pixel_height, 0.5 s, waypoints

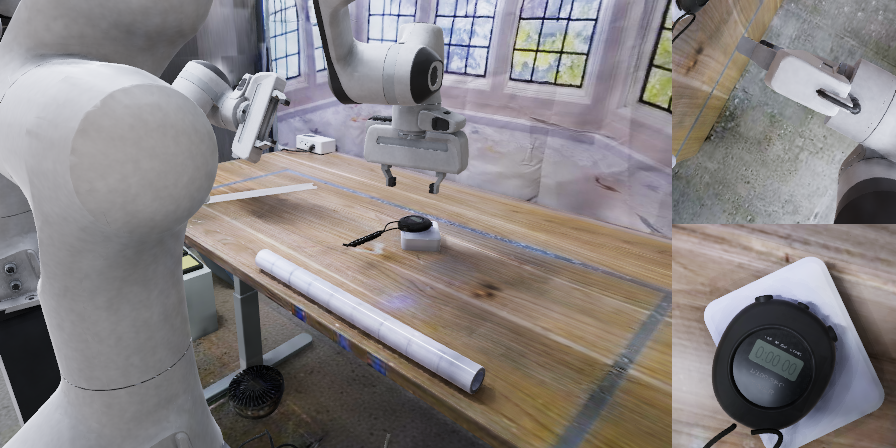R 148 284 869, 0 100 -3, 85 -2 -52, 76. L -125 190 1009, 69 0 -72, 34 -88 32, 78. Camera 418, 0 39 92, 100 0 0

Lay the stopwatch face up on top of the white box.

R414169164503504500502 L277122229500499501501
